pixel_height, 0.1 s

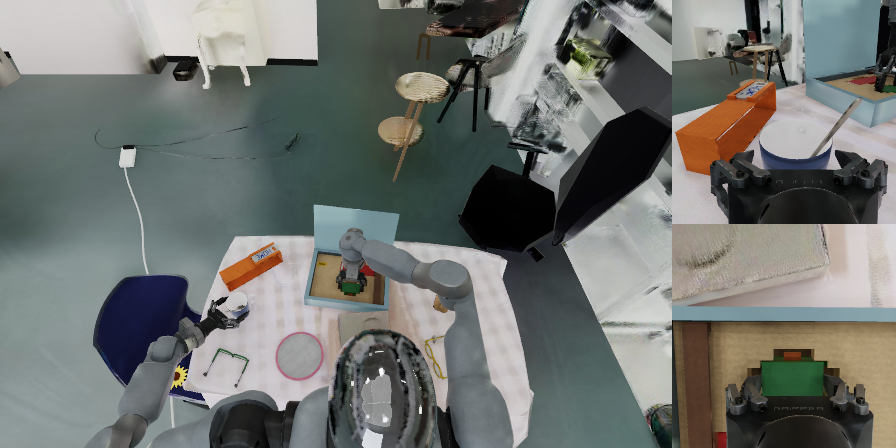R 77 1235 675, 0 100 0, -99 0 13, 73. L -338 1193 590, 57 33 75, 79 0 -61, 96. Camera 1258, 1 78 63, 100 -1 0

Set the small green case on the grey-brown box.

R350289023499500500459 L240305061499500500501
